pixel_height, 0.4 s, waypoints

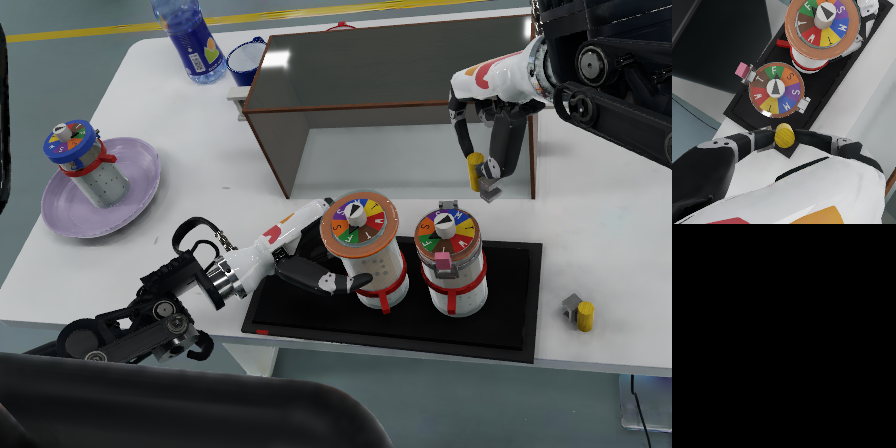R 8 504 438, -32 94 -13, -35 1 94, 15, tips -9 113 203, -9 152 206, -16 119 145, -37 124 145, -55 128 144. L -125 626 438, 91 21 -36, 38 -3 93, 65, tips -17 103 185, -14 193 188, 1 134 131, 21 141 129, 39 150 128. Camera 715, -20 77 60, 97 25 0

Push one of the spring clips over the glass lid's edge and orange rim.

R368127234501511499485t500500500i500500500m500500500 L365257078499499503454t500500500i500500500l500500500
